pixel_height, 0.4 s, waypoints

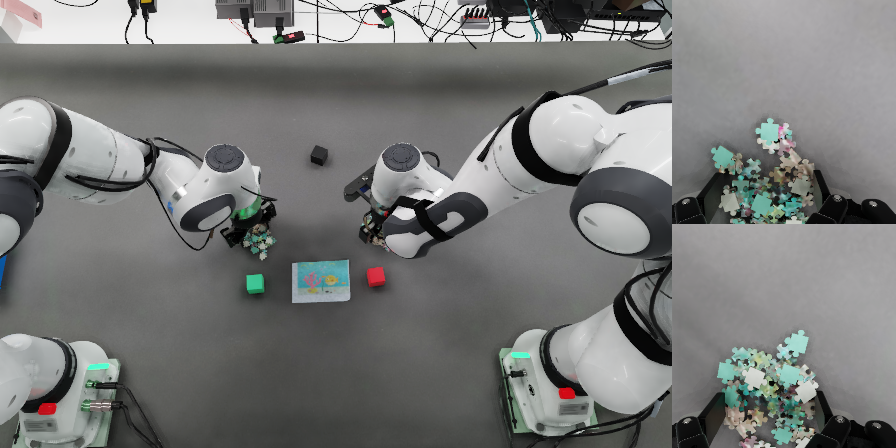R 133 1016 423, 0 100 0, 75 0 67, 76. L -196 1019 407, 0 100 -4, 76 3 65, 77. Camera 1024, 2 92 40, 100 -2 0

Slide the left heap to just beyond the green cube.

R377237013500502499490 L257242010504498500489
